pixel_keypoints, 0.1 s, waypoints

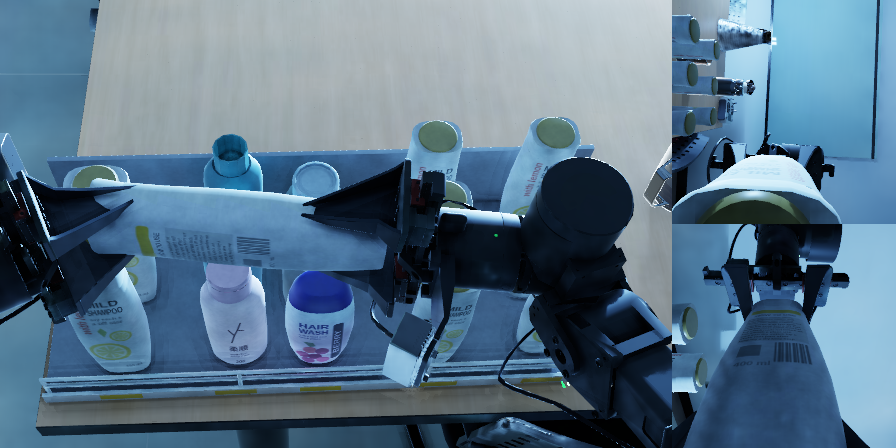R -14 8 623, -100 -8 0, 5 -53 -85, 59. L -149 -5 623, 88 -39 28, 4 -52 -85, 48. Camera 872, 4 -52 -85

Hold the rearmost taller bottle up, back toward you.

R644536496481534471482495525 L142589497296473528301502471
